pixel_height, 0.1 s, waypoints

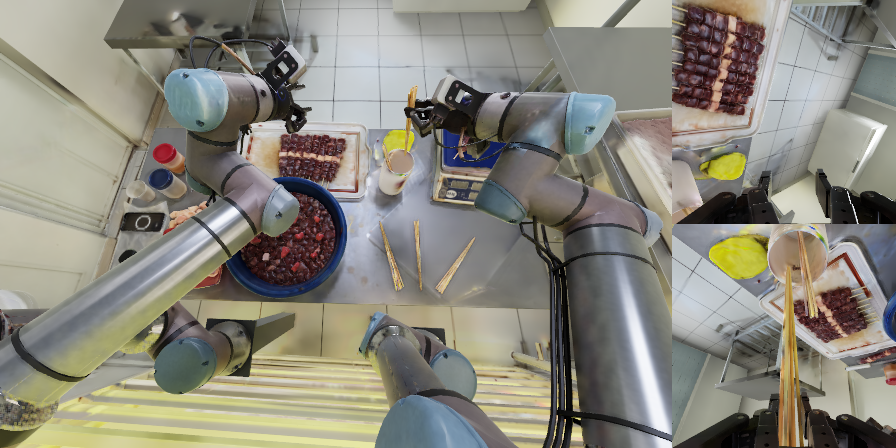R 173 436 417, -54 55 64, -72 10 -69, 22. L -88 444 459, 37 64 67, -23 -64 74, 44. Camera 812, -2 95 30, 100 2 0

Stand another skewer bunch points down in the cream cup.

R407135277500500500478 L303099368500501500499
